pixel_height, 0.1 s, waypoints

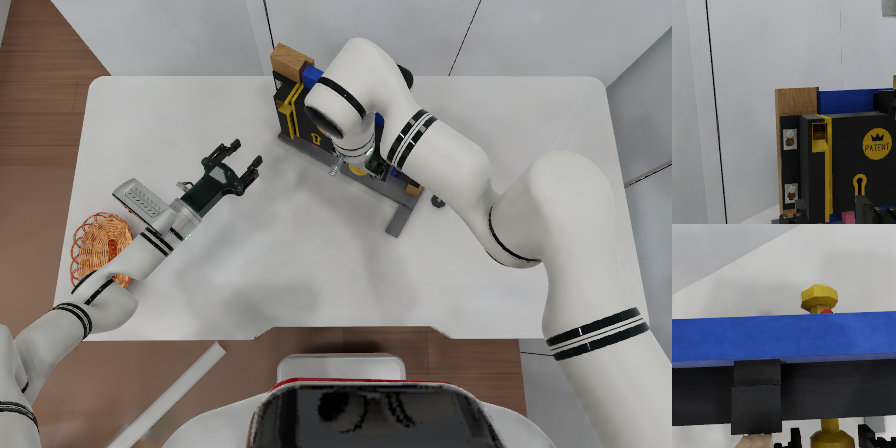R 47 685 288, 11 98 18, 87 0 -50, 51. L -159 704 312, 61 12 78, 79 -2 -62, 46. Camera 872, 1 97 25, 100 -1 0

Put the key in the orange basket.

R360164197500499501501 L244156168501501499500
